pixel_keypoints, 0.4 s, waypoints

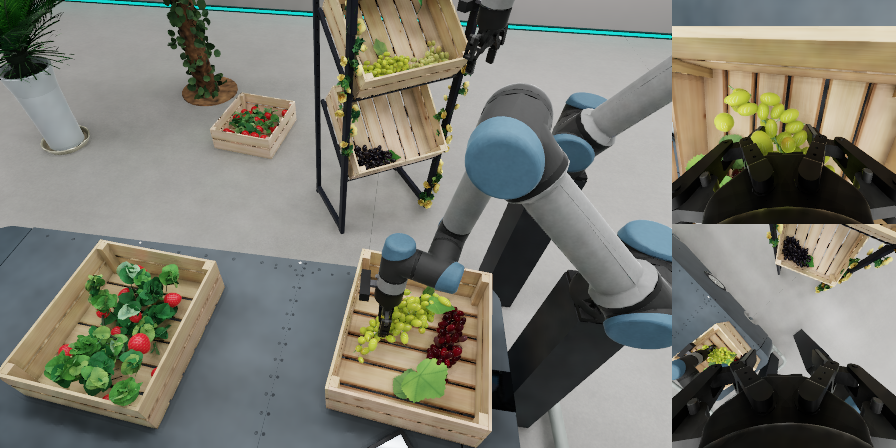R 387 -426 1107, 0 67 74, 75 -49 44, 85. L 129 279 1150, -8 79 61, 10 -60 80, 62. Camera 1123, 0 -67 -74

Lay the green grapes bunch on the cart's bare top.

R655196500 L545561368537596375542616404
